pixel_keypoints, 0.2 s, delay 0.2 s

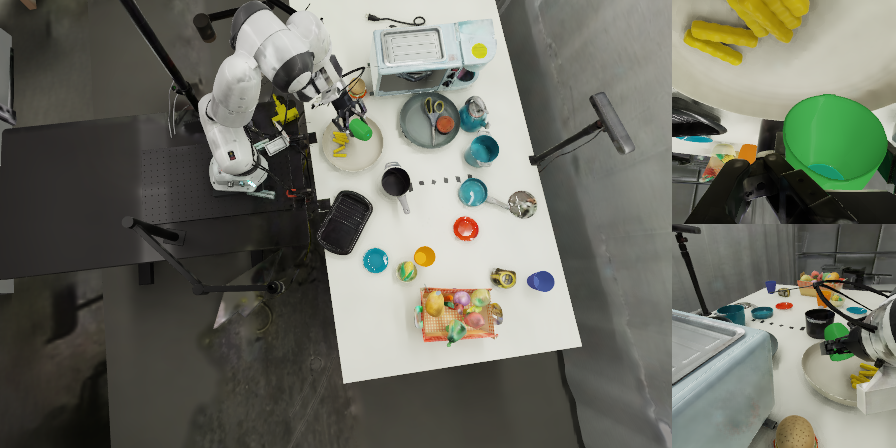R 89 -366 1436, 52 68 51, 73 -67 16, 67. Camera 1449, 0 -17 -99

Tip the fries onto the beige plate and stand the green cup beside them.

R507321496518367500526355496
